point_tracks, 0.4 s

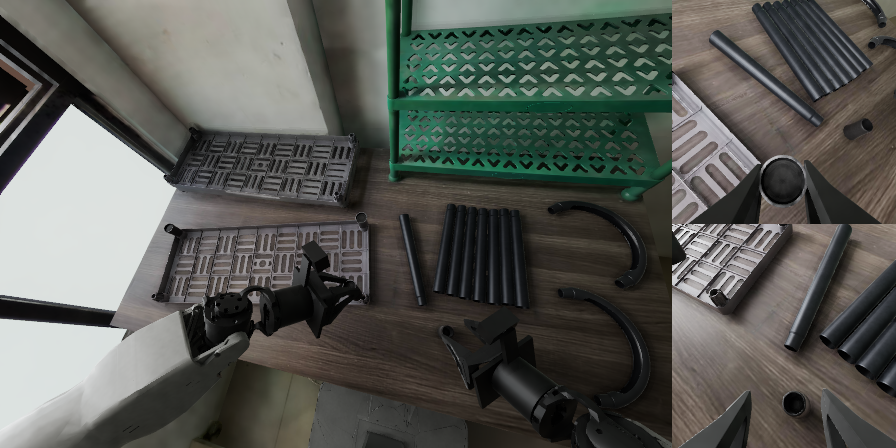R 206 184 454, -34 -25 91, 88 -44 20, 45. L 24 117 492, 83 -9 55, 52 48 -71, 27. Camera 623, -20 -41 -89
0: (529.4, 391.5, 0.345)
1: (443.5, 343.8, 0.448)
2: (474.0, 323.6, 0.461)
10: (287.9, 306.0, 0.426)
11: (356.6, 297.3, 0.476)
12: (342.2, 280.6, 0.509)

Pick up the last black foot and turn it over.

0: (534.7, 405.4, 0.339)
1: (452.4, 355.8, 0.450)
2: (483.5, 332.2, 0.455)
10: (293.4, 315.0, 0.421)
11: (353.0, 300.2, 0.492)
12: (347.6, 290.6, 0.502)
